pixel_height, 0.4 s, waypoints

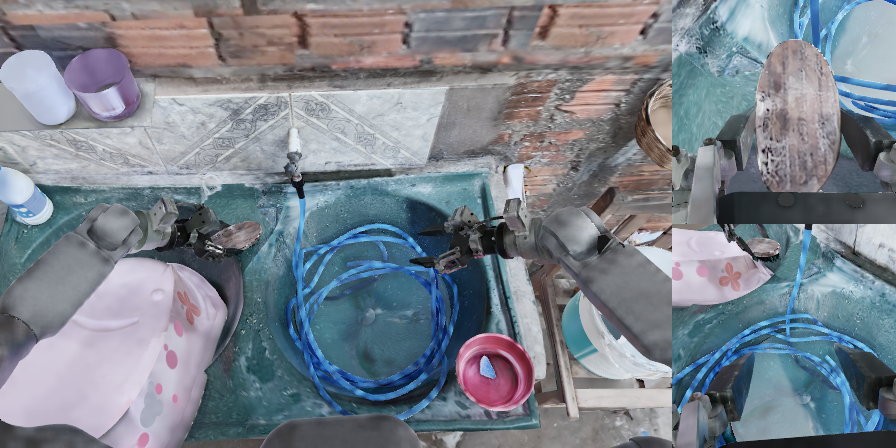R 152 957 430, -79 58 19, 33 14 94, 69. L -249 1053 497, 60 75 29, 43 1 -90, 64. Camera 1124, -1 89 45, 100 2 0

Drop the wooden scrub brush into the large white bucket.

R418247167500500500501 L261251104538533504459
